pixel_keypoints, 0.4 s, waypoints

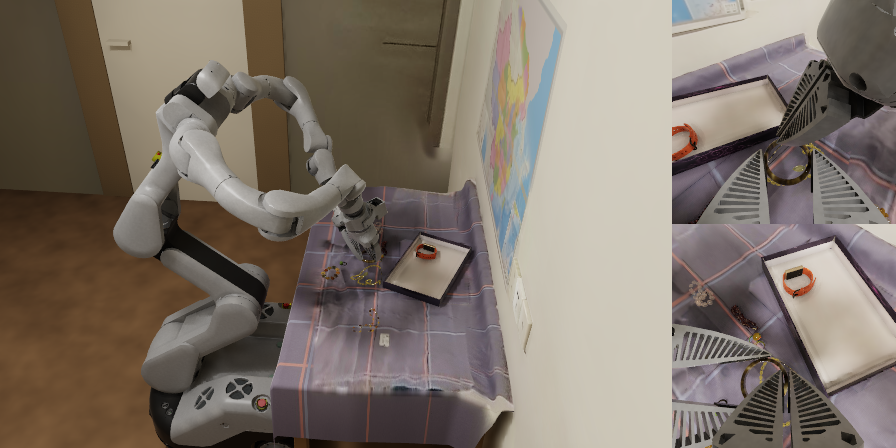R 127 106 1935, 31 61 73, 63 44 -64, 6. L 103 91 1958, 46 88 -9, -78 36 -51, 60. Camera 1255, 0 -83 -56

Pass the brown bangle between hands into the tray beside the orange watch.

R529517499538549498541552501 L515493500519551497544533503
